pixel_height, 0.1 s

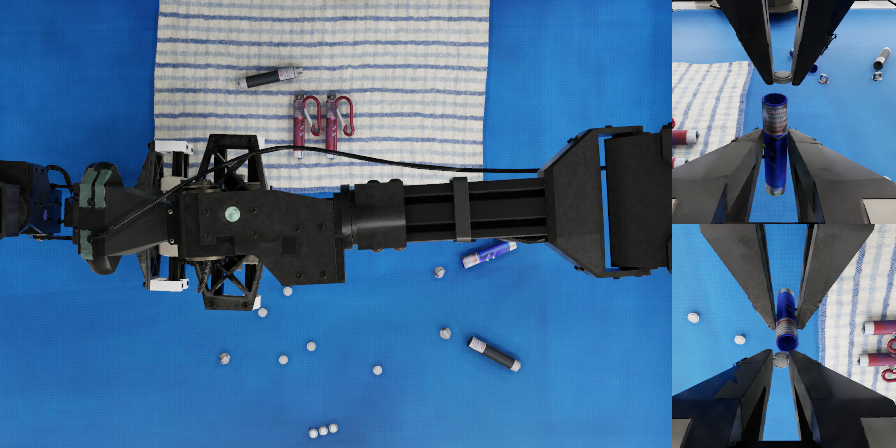R -78 748 -1, 4 100 1, 3 -1 100, 7. L -85 790 3, 100 1 -3, -3 0 -100, 12. Camera 860, 1 100 0, 100 -1 0

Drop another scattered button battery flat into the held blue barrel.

R245220120500500502496 L246218070500500500488
